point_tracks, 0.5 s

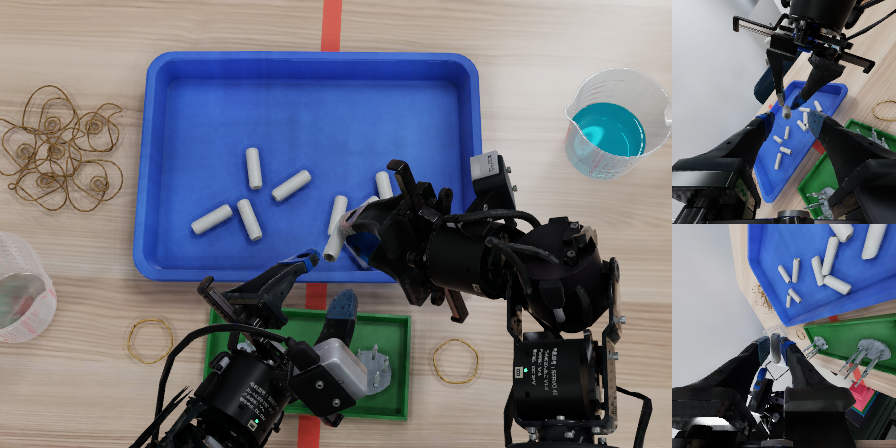R 13 4 804, -74 -16 65, 36 73 58, 12. L -5 42 772, 52 -72 47, 57 69 44, 41. Camera 900, 0 -32 -95
0: (471.5, 255.2, 0.726)
1: (345.3, 215.1, 0.795)
2: (358.5, 242.8, 0.813)
10: (246.3, 396.6, 0.716)
11: (351.4, 301.9, 0.786)
12: (307.8, 250.6, 0.759)

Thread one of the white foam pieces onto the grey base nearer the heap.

0: (471.2, 255.1, 0.726)
1: (345.9, 217.0, 0.796)
2: (357.4, 240.9, 0.812)
10: (244.6, 381.6, 0.725)
11: (341.5, 280.3, 0.790)
12: (312.7, 246.6, 0.772)
